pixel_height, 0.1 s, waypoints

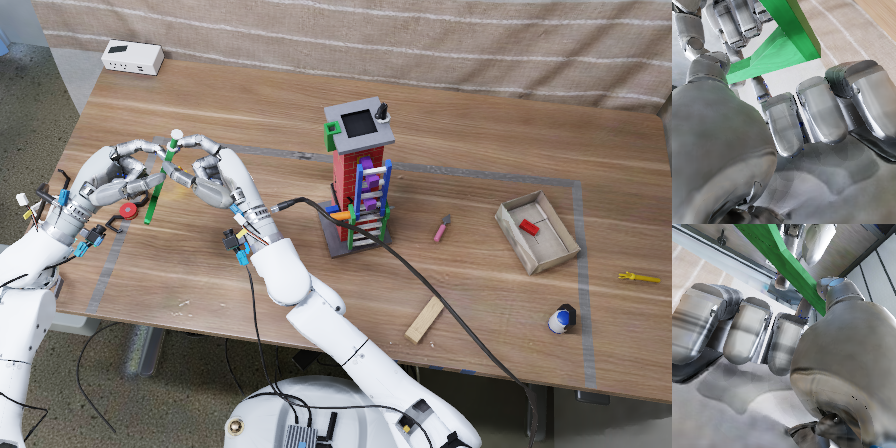R -270 737 521, -98 -18 10, -9 -5 -99, 12, tips -45 -152 230, -44 -170 230, -20 -143 134, 1 -143 131, 21 -149 124. L -286 765 521, 100 1 -5, 5 9 99, 29, tips -66 146 219, -65 184 219, -32 149 122, -11 151 120, 9 156 112. Camera 1116, 0 88 48, 100 0 0

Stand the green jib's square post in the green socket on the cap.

R168158379500500501488t500500500m500500500 L163167350500499501503i500499500
